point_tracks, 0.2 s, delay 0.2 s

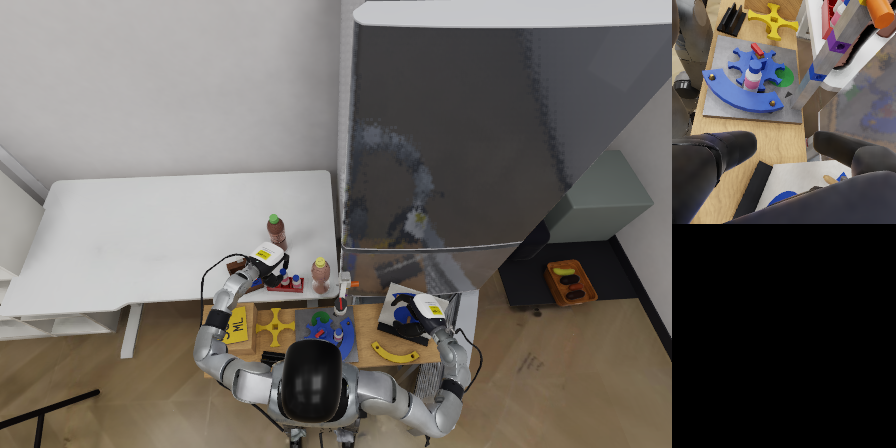R 192 288 1182, -75 21 63, -3 -96 27, 45, tips -19 93 191, -20 151 198, -18 100 111, -38 101 108, -57 105 101. L -181 166 1262, 37 49 79, 37 -86 36, 21, tips 10 102 189, 12 139 193, 12 102 112, 31 108 109, 50 113 101. Camera 1278, 2 -53 -85
0: (429.4, 311.4, 1.106)
1: (396.4, 323.9, 1.173)
2: (394.8, 303.3, 1.191)
3: (-0.019, 0.093, 0.191)
4: (-0.020, 0.151, 0.198)
5: (-0.018, 0.100, 0.111)
6: (-0.038, 0.101, 0.108)
7: (-0.057, 0.105, 0.101)
10: (265.0, 257.9, 1.168)
11: (285.9, 267.0, 1.270)
12: (280.9, 277.8, 1.255)
13: (0.010, 0.102, 0.189)
14: (0.012, 0.139, 0.193)
15: (0.012, 0.102, 0.112)
16: (0.031, 0.108, 0.109)
17: (0.050, 0.113, 0.101)

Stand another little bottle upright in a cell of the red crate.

0: (429.4, 311.4, 1.106)
1: (396.4, 324.8, 1.172)
2: (394.7, 302.4, 1.192)
4: (-0.020, 0.150, 0.198)
10: (266.0, 260.1, 1.180)
11: (285.1, 272.0, 1.279)
12: (282.6, 277.2, 1.271)
13: (0.010, 0.101, 0.189)
